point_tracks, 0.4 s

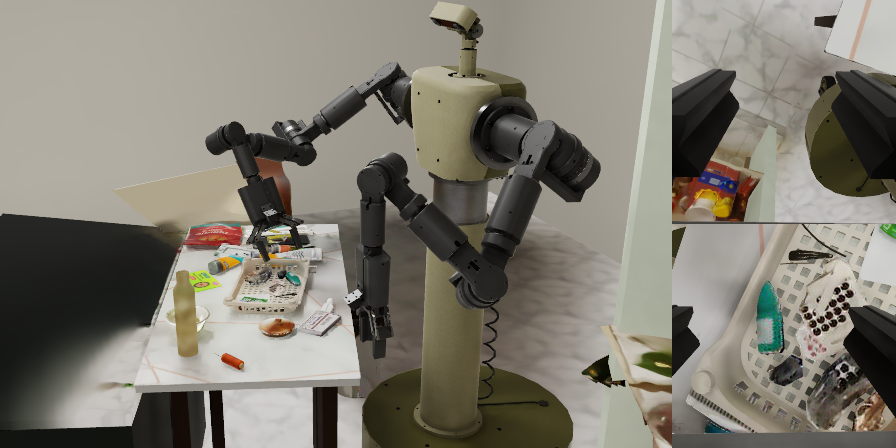R -133 81 2030, 37 93 0, -89 36 -28, 78. L 72 237 1554, 1 92 38, -34 -36 87, 53. Camera 853, 0 -94 -34
0: (266.7, 212.1, 2.030)
1: (301.2, 248.6, 2.044)
2: (266.6, 262.6, 2.017)
10: (372.6, 290.0, 1.508)
11: (365.6, 335.6, 1.585)
12: (379.6, 353.8, 1.522)

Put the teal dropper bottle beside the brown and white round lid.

0: (272.9, 227.8, 2.048)
1: (299.7, 266.9, 2.057)
2: (280.5, 274.8, 2.037)
10: (372.6, 290.0, 1.508)
11: (365.4, 335.4, 1.586)
12: (379.8, 354.0, 1.521)
